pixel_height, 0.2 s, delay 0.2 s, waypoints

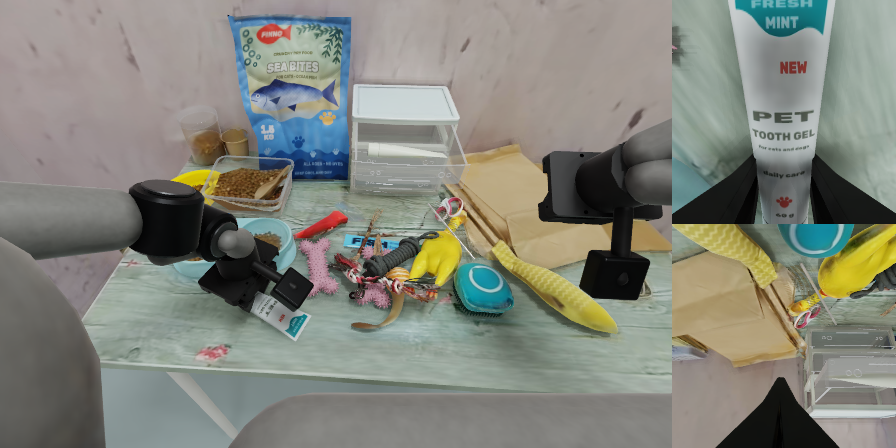R 264 279 303, 3 82 57, -100 0 6, 0. L -135 462 283, 0 100 1, -46 1 -89, 30. Base. Camera 478, 0 72 70, 100 0 0

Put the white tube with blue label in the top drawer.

R550206198498500499500 L251298021499500500493
